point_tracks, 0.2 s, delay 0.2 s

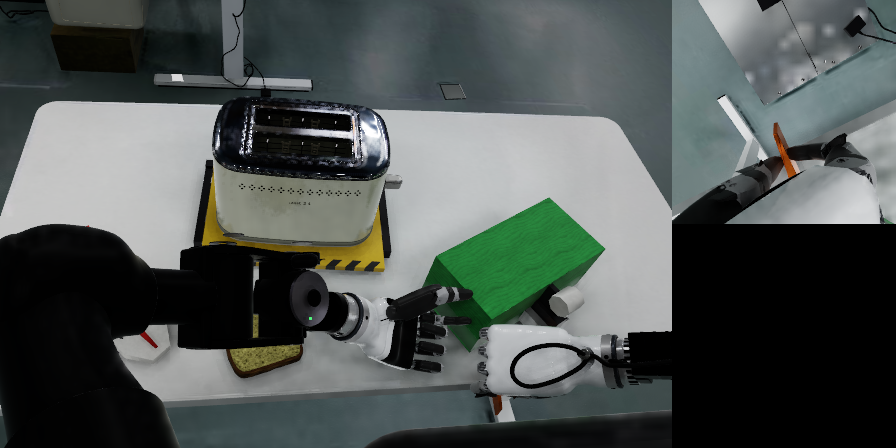R 205 221 712, -12 63 77, -91 -37 16, 2, tips 14 139 179, 21 164 203, 3 129 154, -17 138 147, -37 148 142. L 165 111 702, 97 -23 6, 12 69 72, 45, tips -27 98 198, -31 176 207, -4 124 152, 14 136 145, 32 148 139. Camera 690, 12 -63 -77
0: (533.8, 355.6, 0.620)
1: (505.4, 401.3, 0.710)
2: (489.0, 394.2, 0.714)
3: (0.014, 0.139, 0.179)
4: (0.021, 0.164, 0.203)
5: (0.003, 0.129, 0.154)
6: (-0.017, 0.138, 0.147)
7: (-0.037, 0.148, 0.142)
10: (375.4, 335.7, 0.695)
11: (466.4, 326.5, 0.725)
12: (468.9, 296.9, 0.679)
13: (-0.027, 0.098, 0.198)
14: (-0.031, 0.176, 0.207)
15: (-0.004, 0.124, 0.152)
16: (0.014, 0.136, 0.145)
17: (0.032, 0.148, 0.139)

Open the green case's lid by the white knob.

0: (533.7, 355.4, 0.620)
1: (504.7, 400.9, 0.710)
2: (489.6, 394.3, 0.714)
3: (0.014, 0.138, 0.179)
10: (380.3, 332.1, 0.698)
11: (470.6, 324.4, 0.731)
12: (473.7, 292.2, 0.681)
13: (-0.026, 0.099, 0.198)
